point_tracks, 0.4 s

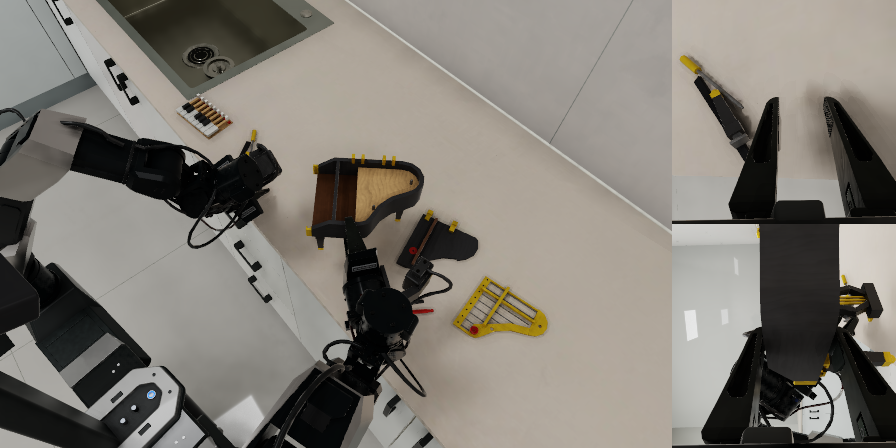R 20 12 705, -20 -83 52, -1 53 85, 40. L -146 -78 879, 38 -22 90, 50 87 0, 30. Camera 750, -1 -52 -85
0: (367.9, 303.8, 0.643)
1: (349.8, 221.4, 0.680)
2: (348.6, 241.5, 0.730)
10: (222.2, 193.4, 0.771)
11: (266.5, 194.7, 0.879)
12: (253.3, 171.8, 0.879)

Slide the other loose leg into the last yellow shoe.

0: (367.8, 303.8, 0.643)
1: (349.2, 228.4, 0.696)
2: (348.8, 235.1, 0.713)
10: (221.0, 189.9, 0.770)
11: (259.5, 187.2, 0.883)
12: (241.6, 167.2, 0.881)
